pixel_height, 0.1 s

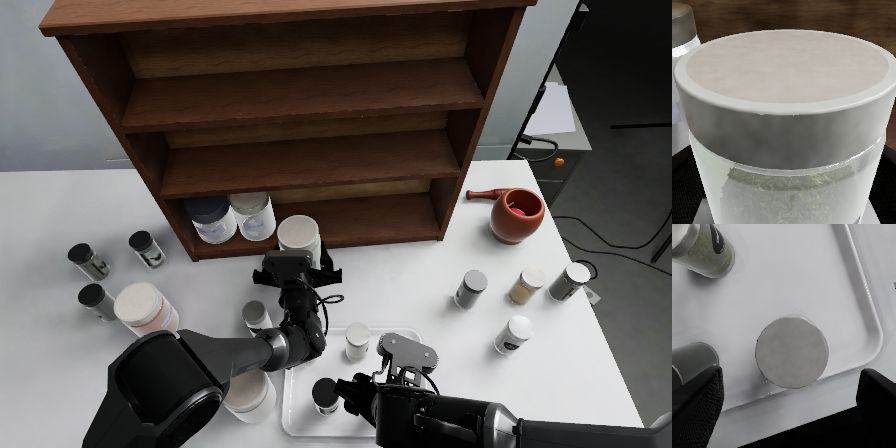R 68 658 134, 3 96 28, 93 8 -37, 73. L -82 674 423, 1 22 98, 100 -1 -1, 79. Camera 778, -2 81 58, 100 2 0

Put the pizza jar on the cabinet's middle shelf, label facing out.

R389403121500500500501 L300244116504499501459
